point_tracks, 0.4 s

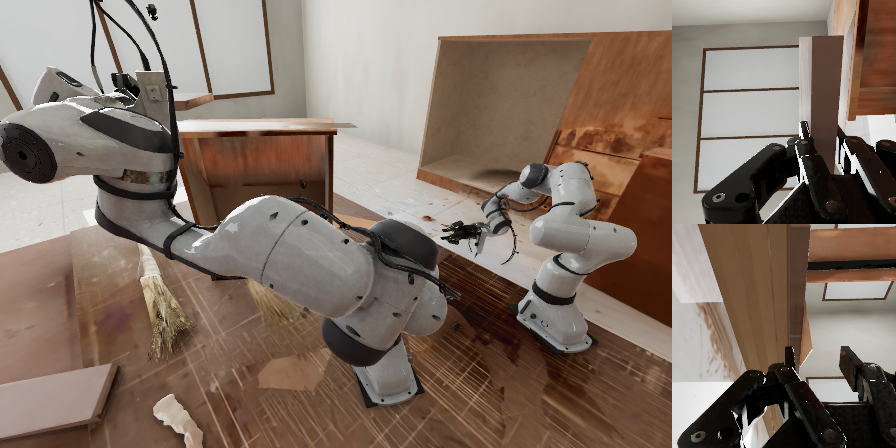R 561 54 1507, -98 9 -15, 0 -86 -51, 43. L -397 -253 618, -13 -51 85, 0 86 51, 21. Camera 823, 0 -86 -51
0: (465.1, 232.2, 1.524)
1: (442.8, 239.5, 1.523)
2: (445.0, 229.2, 1.490)
10: (121.8, 116.3, 0.516)
11: (153.0, 115.7, 0.628)
12: (146.8, 95.3, 0.608)

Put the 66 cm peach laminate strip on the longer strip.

0: (463.7, 232.3, 1.522)
1: (441.3, 239.5, 1.521)
2: (443.6, 229.2, 1.488)
10: (121.8, 116.2, 0.516)
11: (151.5, 110.6, 0.623)
12: (148.4, 100.6, 0.613)
